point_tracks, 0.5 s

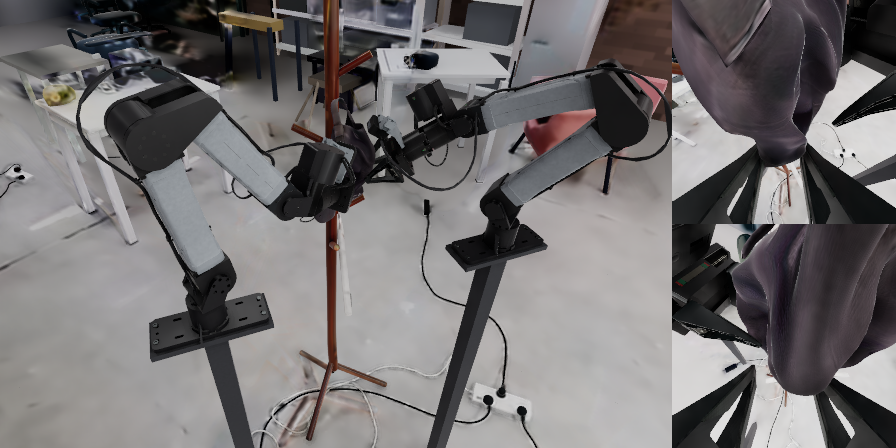R 75 -122 943, -83 40 38, -3 -72 69, 60. L 7 -87 929, 30 -25 92, 92 32 -21, 39. Camera 1620, 0 -80 -60
0: (418.7, 143.5, 0.897)
1: (371.4, 180.9, 0.915)
2: (368.2, 158.2, 0.971)
10: (321.2, 194.2, 0.818)
11: (351.8, 188.3, 0.923)
12: (326.7, 180.1, 0.935)

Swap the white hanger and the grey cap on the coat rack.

0: (435.3, 135.4, 0.890)
1: (386.4, 172.2, 0.908)
2: (383.4, 150.1, 0.964)
10: (309.4, 199.6, 0.827)
11: (337.2, 194.2, 0.936)
12: (314.7, 186.3, 0.945)
